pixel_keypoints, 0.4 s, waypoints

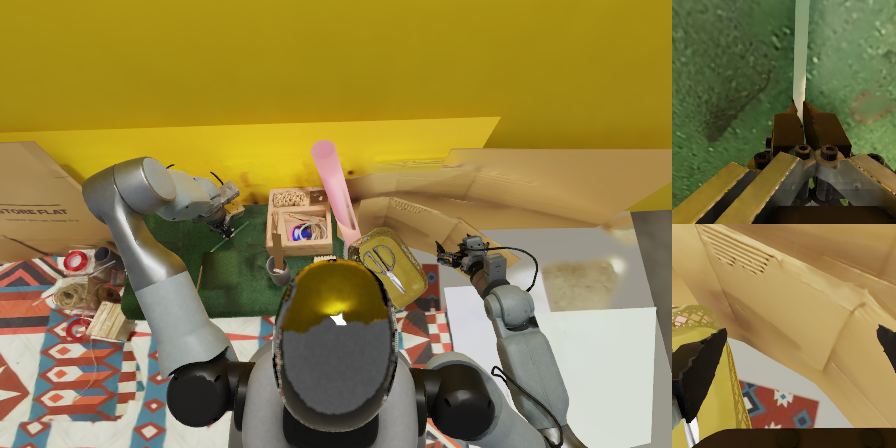R 334 41 1164, -20 -50 85, 97 -22 10, 92. L -347 40 1298, -2 38 92, 68 68 -26, 4. Camera 1232, 2 -38 -92

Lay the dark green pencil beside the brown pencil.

L380488466392513470389509468
